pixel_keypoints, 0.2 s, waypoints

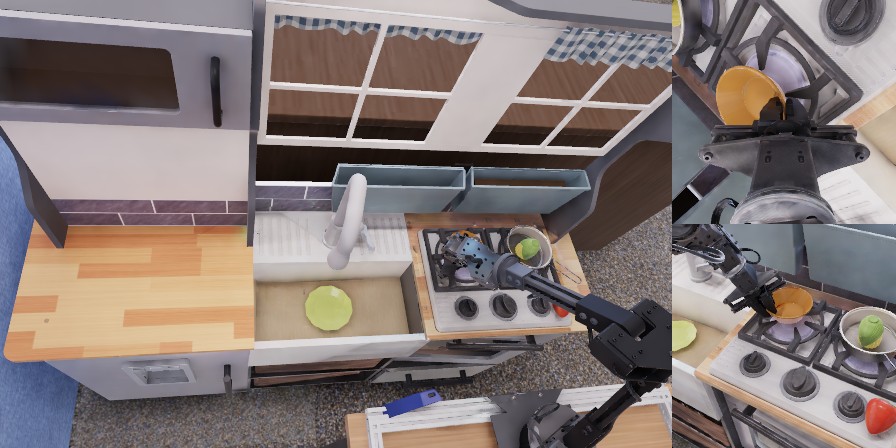R 234 70 899, 13 16 98, -70 71 -3, 6. Camera 814, 18 -47 -86

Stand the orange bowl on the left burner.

R628545505623549504616559504
